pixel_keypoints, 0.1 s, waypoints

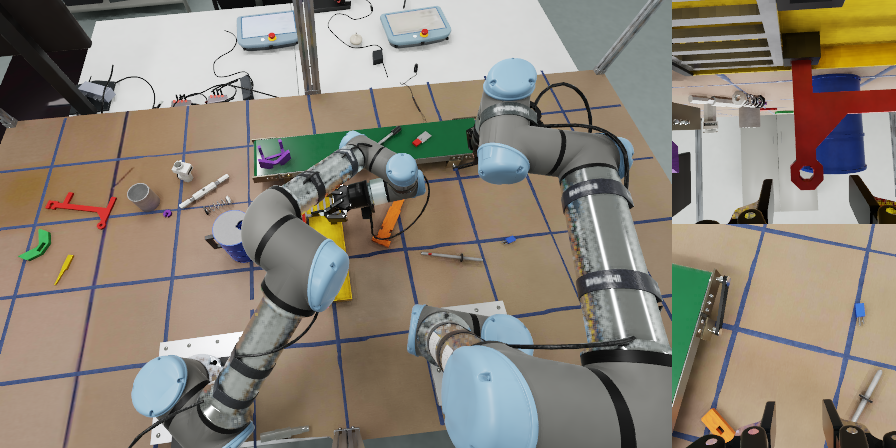R 364 -143 846, 25 32 92, 37 84 -39, 35. L -66 -55 1015, -96 21 19, 11 90 -42, 54. Camera 1019, -2 -42 -91

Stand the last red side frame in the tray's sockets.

R654376500640404498651425502 L518459497481491497478455500
